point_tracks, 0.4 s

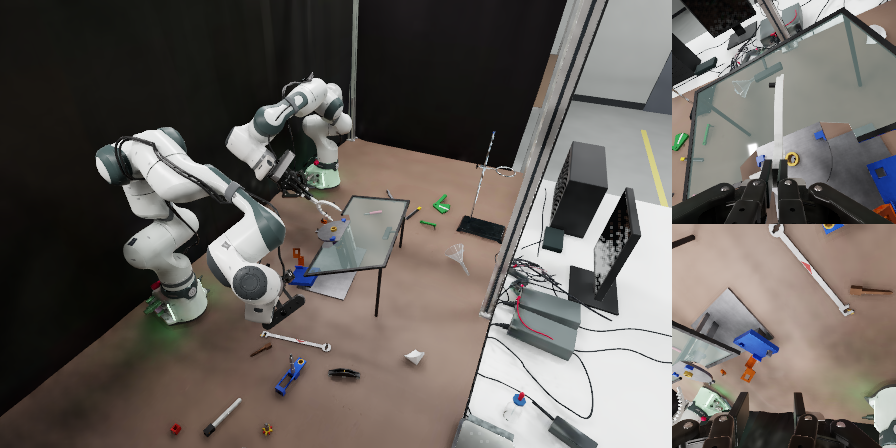R -174 186 1107, -1 19 98, -82 56 -11, 40. L -104 -105 1429, 75 59 30, -48 80 -37, 8. Camera 1122, 0 -80 -60
0: (269.2, 287.0, 0.989)
1: (284.8, 282.1, 1.110)
2: (267.3, 294.1, 1.103)
10: (282.8, 175.9, 1.393)
11: (306.4, 198.8, 1.424)
12: (310.1, 193.0, 1.434)

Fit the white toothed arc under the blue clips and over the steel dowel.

0: (265.5, 303.7, 0.945)
1: (279.0, 304.0, 1.065)
2: (262.5, 319.4, 1.048)
10: (278.3, 182.4, 1.418)
11: (305.7, 199.2, 1.449)
12: (307.9, 194.5, 1.452)
